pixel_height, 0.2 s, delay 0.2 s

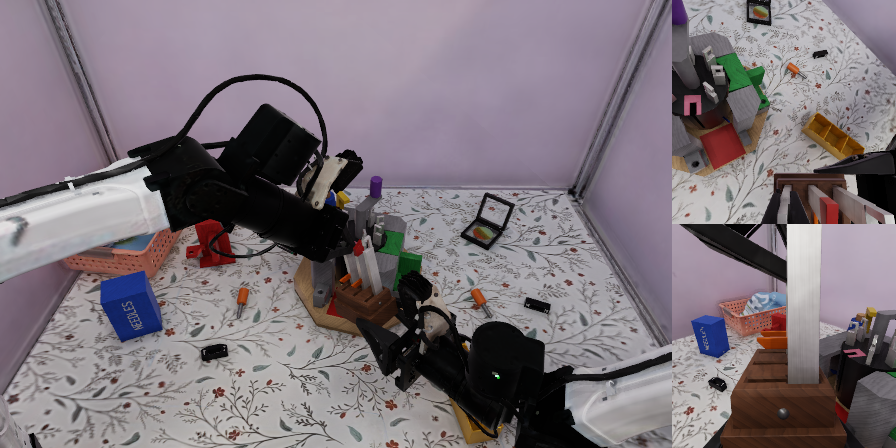R 54 491 382, -69 4 72, 72 -1 69, 52. L 10 412 437, 63 70 33, 66 -27 -70, 8. Camera 679, 0 65 76, 100 0 0

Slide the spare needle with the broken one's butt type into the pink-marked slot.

R377314188500500500460 L343243271501500503494
